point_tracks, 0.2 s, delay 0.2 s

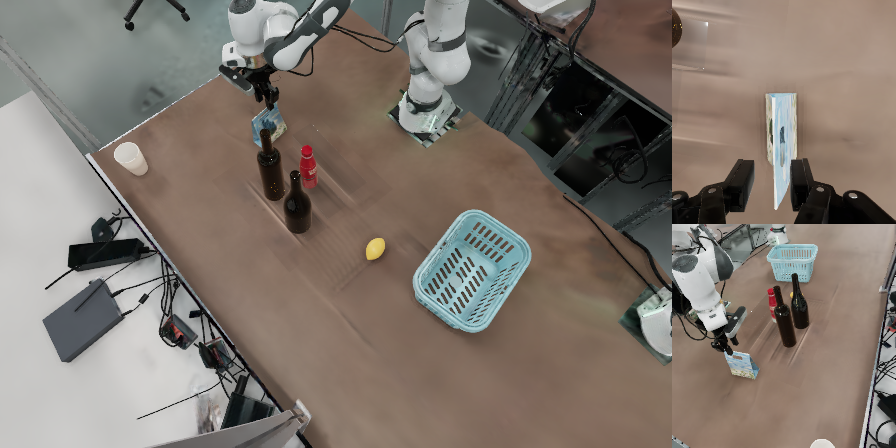R -233 -398 1345, 0 40 92, -76 -60 26, 31. Camera 1268, 0 -39 -92
0: (258.5, 75.2, 1.235)
1: (270.2, 106.1, 1.338)
2: (259.2, 98.0, 1.351)

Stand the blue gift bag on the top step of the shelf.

0: (259.0, 86.4, 1.277)
1: (270.1, 114.8, 1.382)
2: (260.4, 107.7, 1.393)
